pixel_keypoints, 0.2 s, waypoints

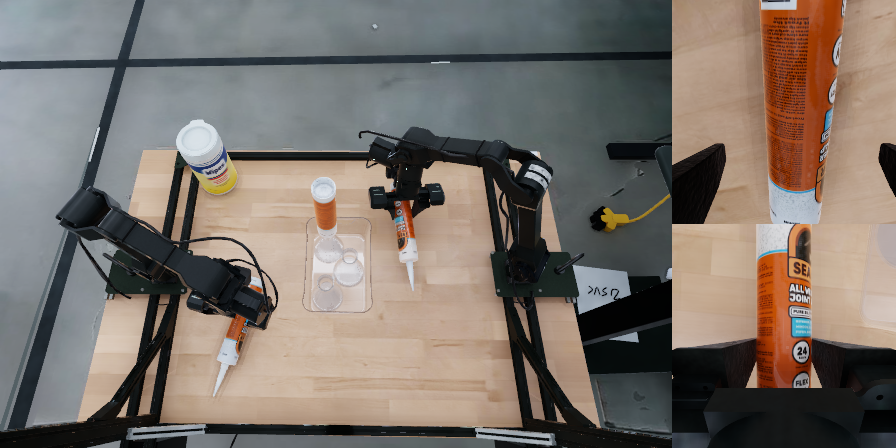R 177 -22 1048, 0 67 74, -100 6 -6, 47. L -239 220 942, -3 51 86, 96 24 -11, 79. Camera 1029, -1 -39 -92

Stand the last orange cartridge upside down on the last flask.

R573436450567483462559484463 L390611500421646500381628500
